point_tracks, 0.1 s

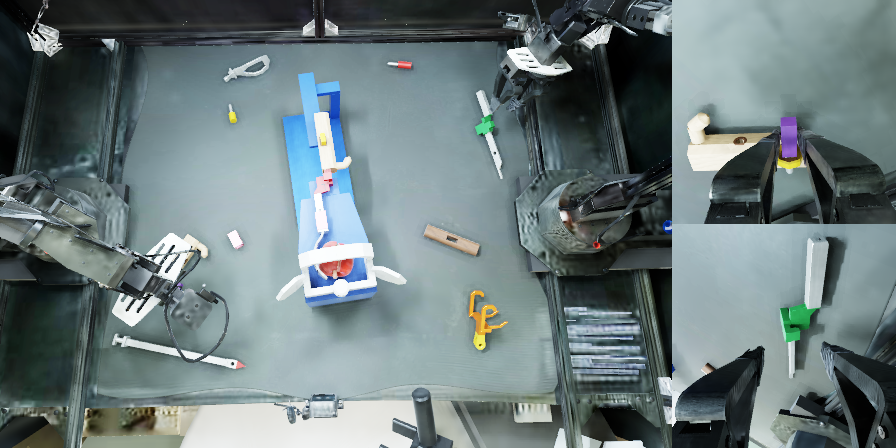R 324 -228 832, -36 50 79, 86 -15 49, 43. L -295 106 775, 1 25 97, -54 82 -21, 11. Camera 812, 1 -25 -97
0: (549.9, 56.7, 0.738)
1: (492.2, 106.8, 0.817)
2: (513.9, 106.4, 0.847)
10: (143.6, 273.3, 0.659)
11: (167.6, 289.9, 0.772)
12: (178.2, 275.2, 0.778)

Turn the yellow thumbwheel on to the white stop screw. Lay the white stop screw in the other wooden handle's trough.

0: (549.9, 56.9, 0.738)
1: (491.9, 107.0, 0.816)
2: (514.2, 106.5, 0.848)
10: (144.8, 273.7, 0.663)
11: (170.3, 287.4, 0.777)
12: (177.0, 278.0, 0.781)
